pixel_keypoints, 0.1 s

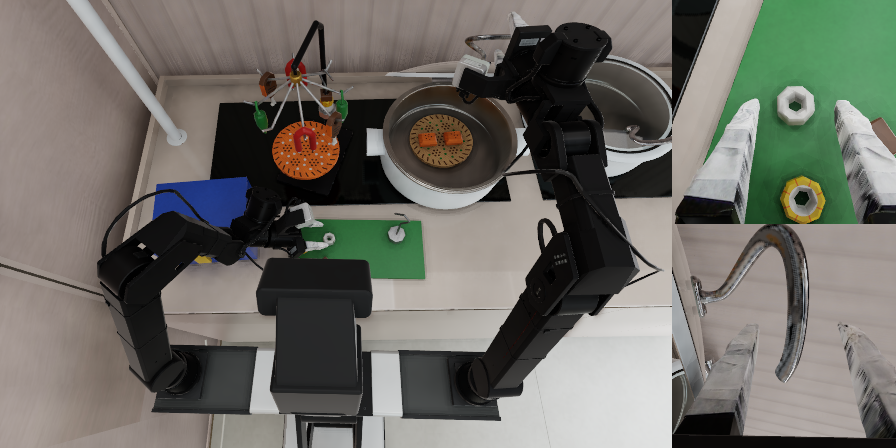R 276 -307 587, -6 -83 55, -3 -55 -83, 53. L -37 24 835, 81 3 59, 24 90 -37, 47. Camera 844, -1 -37 -93

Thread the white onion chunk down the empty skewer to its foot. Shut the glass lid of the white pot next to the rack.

R690286509657249505671189513 L438515500488533502481498498
